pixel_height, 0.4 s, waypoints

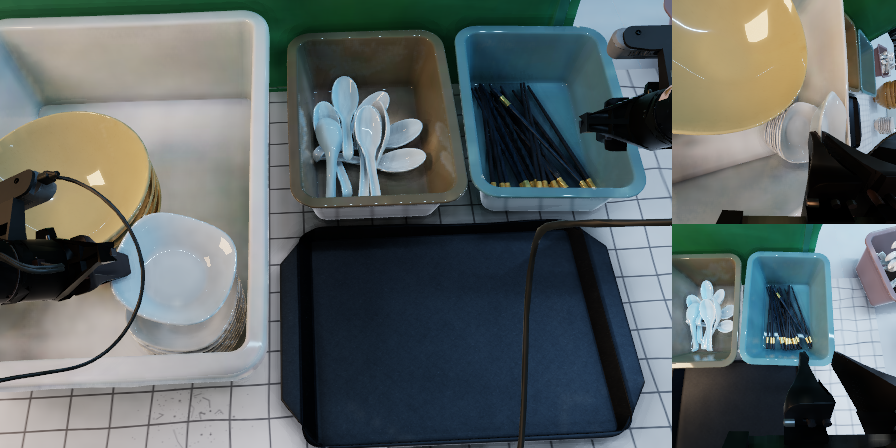R 323 588 466, -2 85 52, 100 1 3, 34. L -231 615 305, 50 76 42, 84 -54 -2, 5. Camera 790, 0 87 50, 100 0 0

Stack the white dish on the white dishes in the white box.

R622129201499500499501 L132286133499504496495
